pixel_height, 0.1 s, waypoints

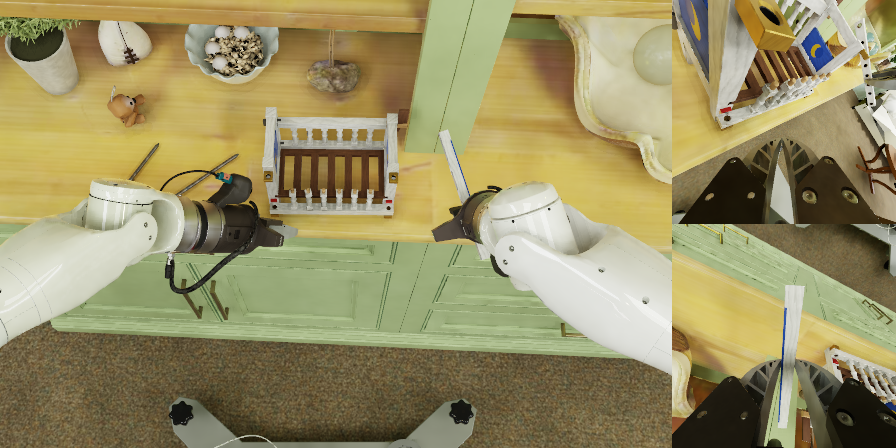R 198 934 427, -3 87 49, -94 15 -32, 14. L -70 991 420, 69 68 26, 70 -54 -46, 0. Camera 1048, 0 92 40, 100 0 0

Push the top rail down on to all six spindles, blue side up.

R441214124529469484486 L291230058500500500500
